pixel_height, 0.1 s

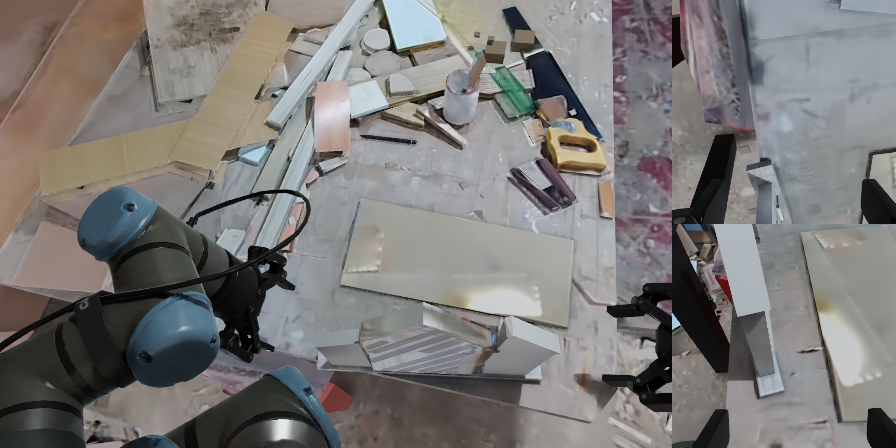R 268 646 161, -65 73 20, 32 3 95, 88. L -169 660 221, 30 96 0, 30 -9 95, 88. Camera 758, -11 87 49, 99 13 0

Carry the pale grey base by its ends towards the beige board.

R586355077503481502500 L292335063491481494500
